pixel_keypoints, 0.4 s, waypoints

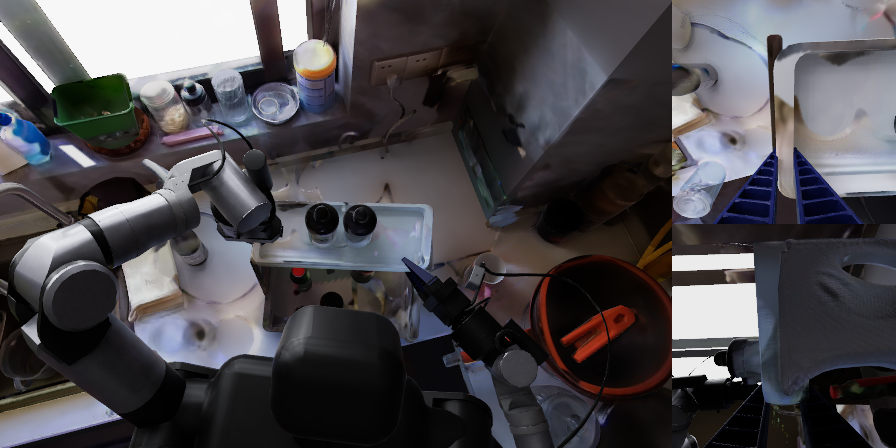R 146 82 967, -62 -73 29, -2 38 92, 27. L -165 36 969, -1 28 96, 100 5 -1, 16. Camera 1215, 2 -37 -93

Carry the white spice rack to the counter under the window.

R612620467573548480570553455 L409493464425518468415517468
